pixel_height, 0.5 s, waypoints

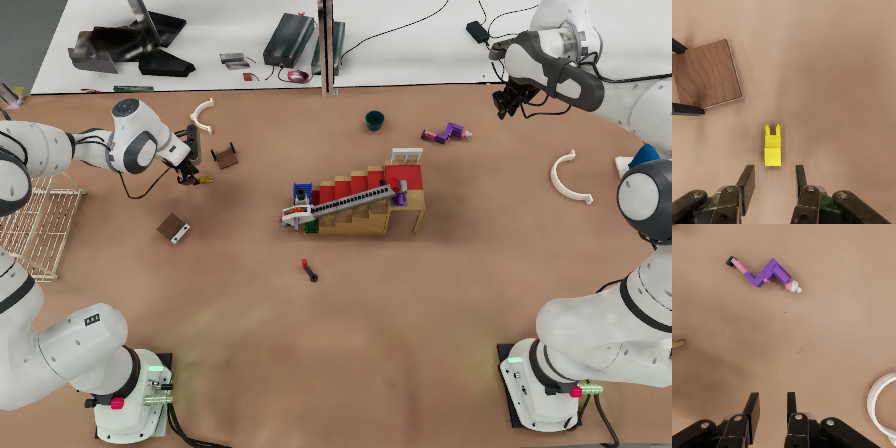R 452 921 789, -1 100 -1, 93 1 37, 27. L -457 1165 747, 19 98 4, 19 1 -98, 38. Camera 1206, -1 90 44, 100 1 0

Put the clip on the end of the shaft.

R507112285500500500499 L199179020500499500501
